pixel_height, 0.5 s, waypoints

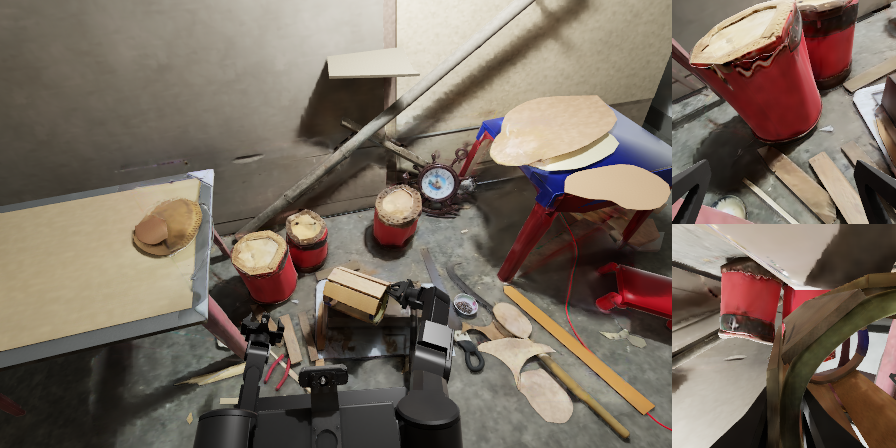R 173 1191 662, -80 37 47, -45 13 -88, 20. L -292 1140 521, -5 39 92, 95 29 -7, 99. Camera 1430, -2 76 65, 100 3 0

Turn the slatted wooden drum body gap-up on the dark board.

R390288237482502513480 L265319290
